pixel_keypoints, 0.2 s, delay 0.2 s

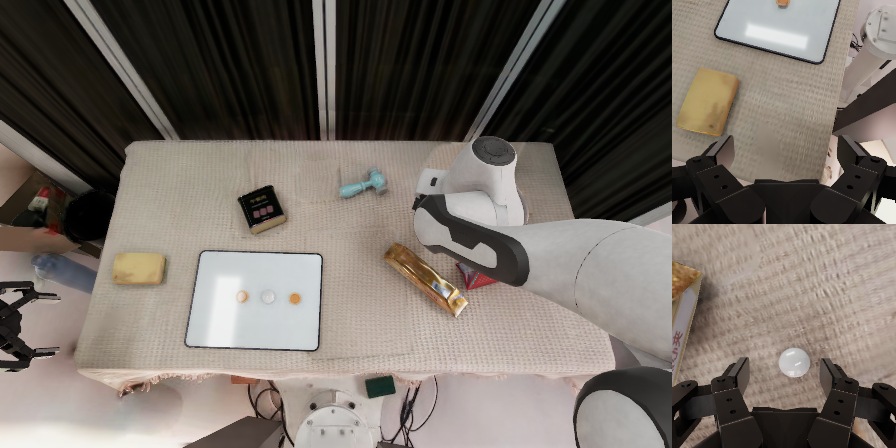R 242 10 881, -4 40 92, 37 -85 38, 59. L -508 181 646, 44 24 87, 26 89 -37, 85. Camera 843, 2 -39 -92

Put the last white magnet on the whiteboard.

R612472517593524516601483514 L138651500219696498221606501
